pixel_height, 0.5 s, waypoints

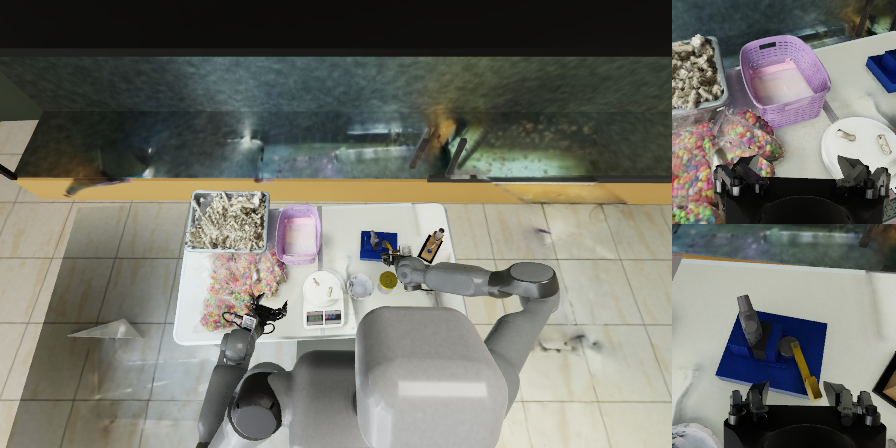R 217 1329 475, -6 87 50, 99 0 13, 64. L -240 1263 288, 22 69 70, 95 2 -31, 89. Camera 1448, -1 91 42, 100 1 0

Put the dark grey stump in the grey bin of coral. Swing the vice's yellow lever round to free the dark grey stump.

R392258089500500500438 L312276183482525514491
